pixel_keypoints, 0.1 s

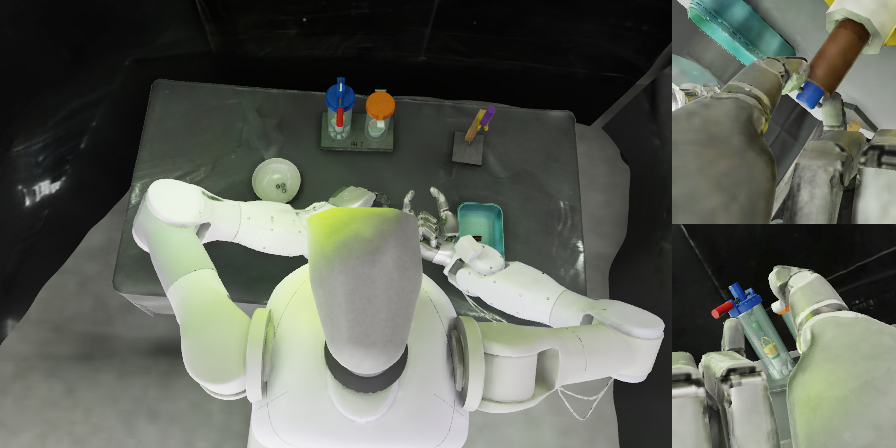R 197 -69 1160, -22 -92 -32, 96 -15 -22, 36, tips -49 -72 200, -47 -117 199, -25 -78 96, -5 -81 91, 14 -87 82. L 117 -19 1262, 61 30 73, 10 -95 30, 19, tips -44 81 194, -44 109 195, -26 76 99, -5 79 94, 13 84 83. Camera 1285, 1 -29 -96

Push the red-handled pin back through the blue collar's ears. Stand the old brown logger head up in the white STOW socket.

R595527500573457501601451499t500500500i500500500m500500500 L519465500548483498547495502t500500500i500500500
